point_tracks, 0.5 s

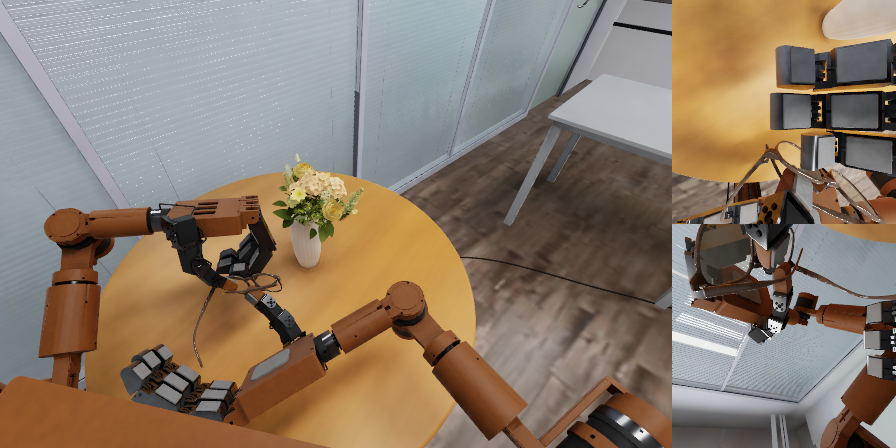R -184 146 549, -41 -89 22, 56 -6 82, 114, tips -129 -30 147, -227 -162 111, -203 -195 108, -177 -221 95. L -188 117 609, -7 98 20, 49 -14 86, 0, tips -137 71 117, -111 79 93, -68 86 98, -47 111 88. Base. Head 12 46. Camera 738, -2 -71 -71
0: (253.6, 378.6, 0.523)
1: (192.4, 321.2, 0.494)
2: (258.6, 299.5, 0.604)
3: (-0.129, -0.030, 0.147)
4: (-0.227, -0.162, 0.111)
5: (-0.203, -0.195, 0.108)
6: (-0.177, -0.221, 0.095)
10: (238.0, 223.9, 0.585)
11: (241.3, 283.8, 0.618)
12: (233.4, 287.0, 0.601)
13: (-0.137, 0.071, 0.117)
14: (-0.111, 0.079, 0.093)
15: (-0.068, 0.086, 0.098)
16: (-0.047, 0.111, 0.088)
base: (0.000, 0.000, 0.000)
head: (0.201, 0.799)

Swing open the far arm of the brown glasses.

0: (242.1, 387.4, 0.485)
1: (174.7, 326.1, 0.457)
2: (248.9, 302.0, 0.567)
5: (-0.203, -0.194, 0.109)
6: (-0.176, -0.221, 0.095)
10: (237.9, 223.9, 0.585)
11: (241.3, 283.8, 0.618)
12: (233.3, 287.1, 0.601)
15: (-0.067, 0.086, 0.098)
16: (-0.046, 0.110, 0.087)
